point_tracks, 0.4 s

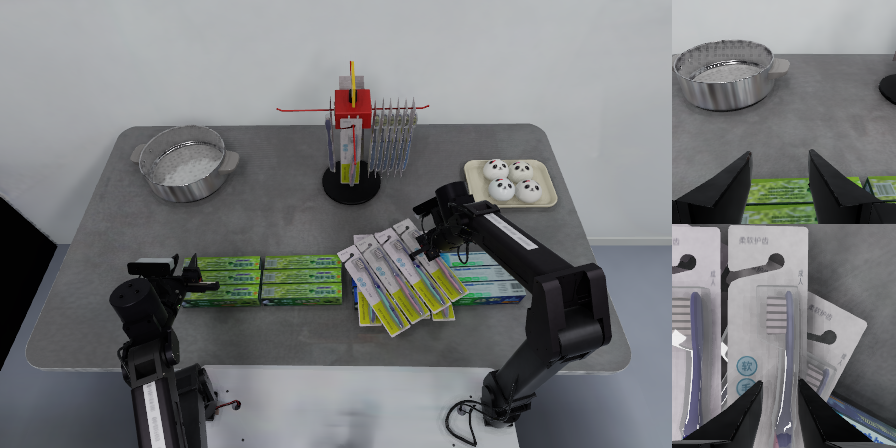R 223 58 966, -16 29 94, 87 -41 27, 20. L -303 71 816, 3 -58 81, 100 0 -3, 33. Camera 918, -2 -56 -83
0: (451.1, 235.0, 0.853)
1: (422.7, 251.8, 0.961)
2: (436.4, 244.6, 0.972)
10: (163.4, 303.8, 0.718)
11: (198.6, 259.4, 0.815)
12: (172.4, 259.3, 0.817)

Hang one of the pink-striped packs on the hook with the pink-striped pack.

0: (450.3, 227.1, 0.803)
1: (425.9, 238.5, 0.918)
2: (433.3, 234.6, 0.922)
10: (163.4, 303.9, 0.719)
11: (198.7, 259.5, 0.815)
12: (172.3, 259.4, 0.817)
